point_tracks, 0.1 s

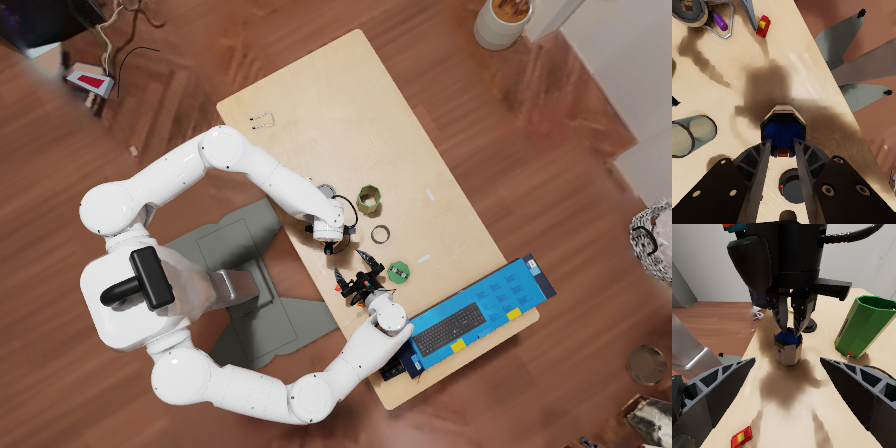R 35 114 1294, -50 -63 59, 81 -58 8, 82. L -15 29 1334, 1 15 99, -100 -4 2, 25. Camera 1407, 0 -14 -99
0: (368.8, 288.7, 1.222)
1: (334.1, 270.5, 1.290)
2: (360.7, 251.2, 1.298)
10: (330.2, 227.5, 1.216)
11: (324.2, 232.7, 1.335)
12: (338.3, 233.3, 1.334)

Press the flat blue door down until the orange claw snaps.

0: (368.8, 288.8, 1.223)
1: (333.9, 270.7, 1.290)
2: (360.8, 251.2, 1.298)
10: (330.2, 227.8, 1.216)
11: (324.3, 232.8, 1.335)
12: (338.0, 233.5, 1.335)
